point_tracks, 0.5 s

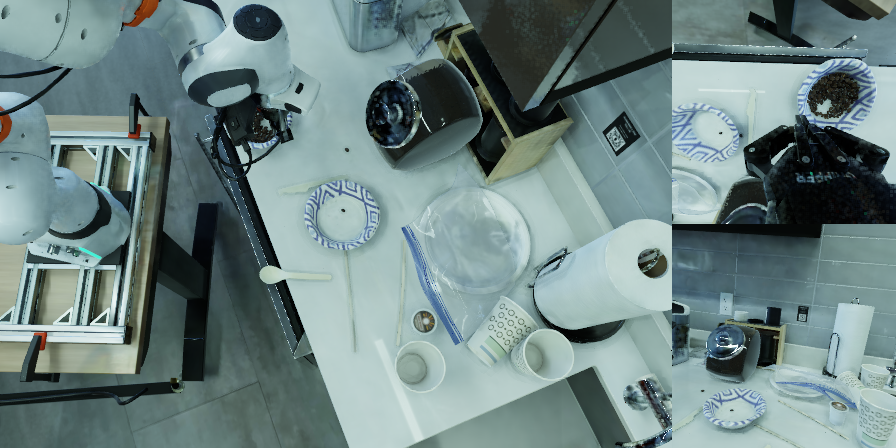R -118 -190 1105, -1 31 95, -38 -88 29, 6. Camera 1071, 0 -30 -95
0: (273.6, 101.8, 0.991)
1: (281.6, 137.8, 1.102)
2: (277.2, 127.3, 1.109)

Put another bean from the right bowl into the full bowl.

0: (248.7, 84.8, 1.037)
1: (258.8, 119.1, 1.149)
2: (256.1, 111.1, 1.155)
